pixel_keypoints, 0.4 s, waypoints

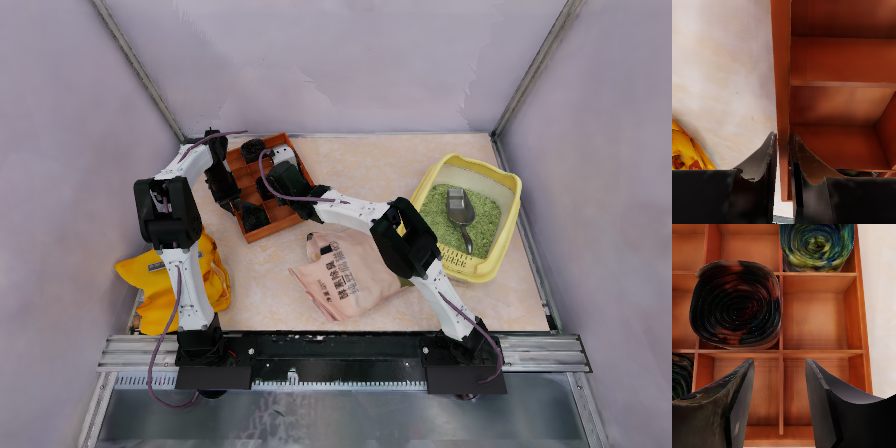R -148 -107 958, -36 -42 83, 90 -39 19, 42. L -318 -46 994, 0 46 89, 90 -38 20, 7. Camera 874, -4 -50 -87

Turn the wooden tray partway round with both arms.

R465485542448469542463460539 L388445501403475501397479503
